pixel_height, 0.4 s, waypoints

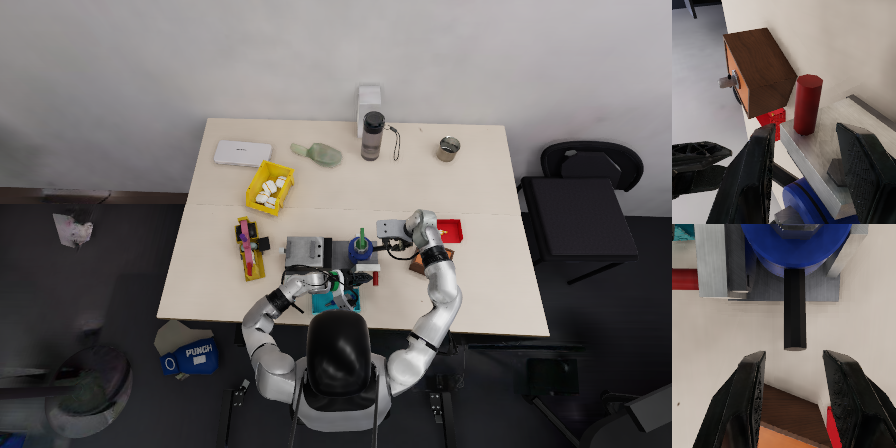R 154 929 357, -34 94 0, 1 0 100, 33. L 75 972 261, 86 49 16, -50 87 1, 34. Camera 1058, -1 91 41, 100 2 0

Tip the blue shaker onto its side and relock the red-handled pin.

R390245120502501500501 L370280081500500500499
